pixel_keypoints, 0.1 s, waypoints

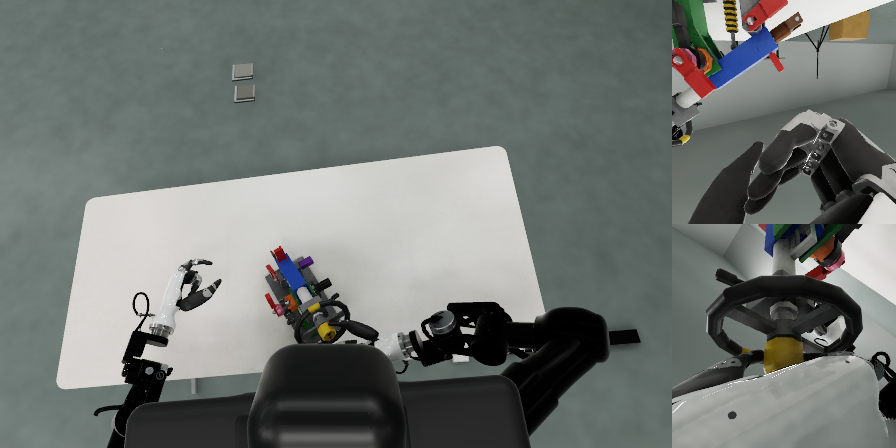R -21 231 984, -82 -50 28, -42 86 29, 30, tips -36 119 222, -30 166 204, -40 120 159, -60 125 150, -80 130 142. L -283 113 1069, 85 -48 22, -53 -79 32, 42, tips 36 115 225, 30 174 207, 41 123 159, 61 128 151, 82 135 145. Camera 1224, -2 -41 -91

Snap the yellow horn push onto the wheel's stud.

R535704494491649500486660491t500500500i500500500m500500500l500500500 L332612500373554501387591499t500502500i500500500
